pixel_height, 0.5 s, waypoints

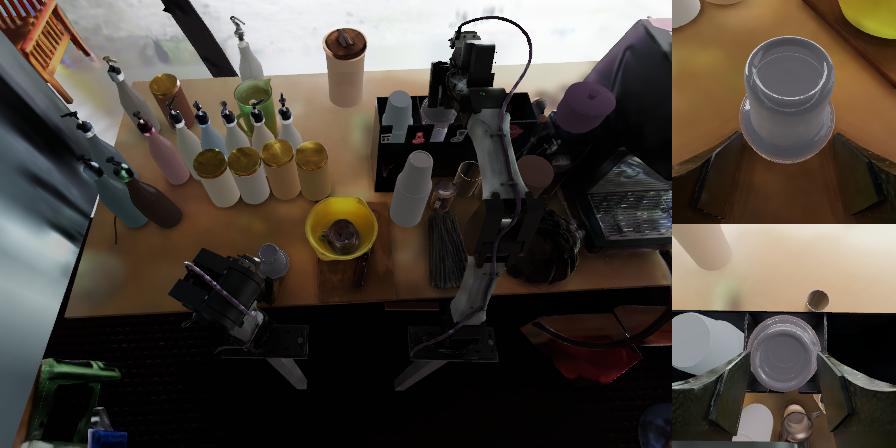R 259 682 728, -4 51 86, 100 0 4, 63. L -206 966 379, 46 27 85, 88 -1 -48, 87. Camera 986, -1 88 48, 100 2 0

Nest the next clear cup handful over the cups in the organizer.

R442106264490500500493 L266271020499500501501
